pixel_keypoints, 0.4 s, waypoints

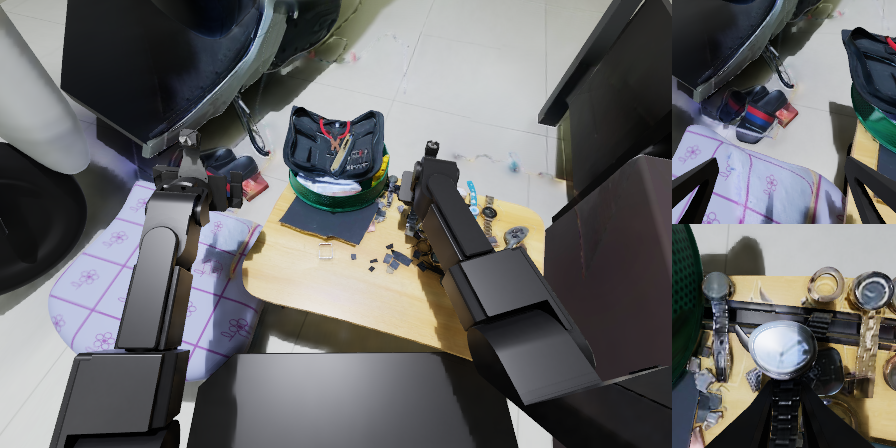R 192 -56 708, 7 20 98, 98 19 -11, 21. L -251 -93 593, -10 -45 89, 99 6 14, 99. Base. Camera 626, 0 -51 -86

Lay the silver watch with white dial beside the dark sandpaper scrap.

R614539354591547379600548383 L354463500 B500500500
